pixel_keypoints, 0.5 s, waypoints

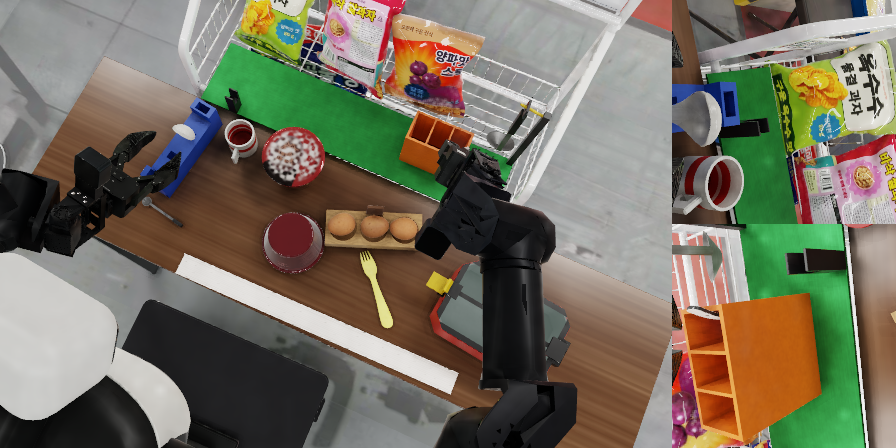R 213 -129 1111, 9 -38 92, -90 -44 -9, 13. L -310 -145 1167, 47 -62 63, 83 56 -6, 57. Camera 1249, 0 -24 -97

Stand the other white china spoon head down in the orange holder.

R628421500630397500612383500 L309416522367384526331345521
